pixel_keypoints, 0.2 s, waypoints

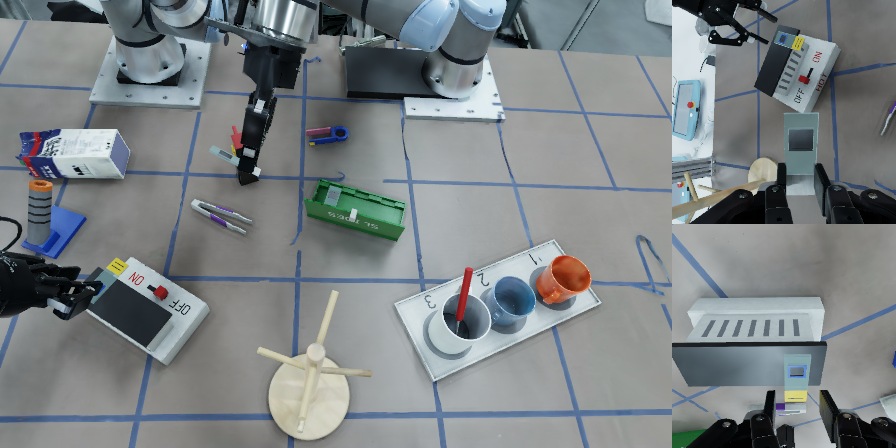R -372 84 640, 19 8 98, -86 -46 20, 41. L -125 -91 627, -30 88 38, -5 -41 91, 25. Camera 772, 8 -51 -86

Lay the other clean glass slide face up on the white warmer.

R173593500263599501234571499 L416248470391379432387380465
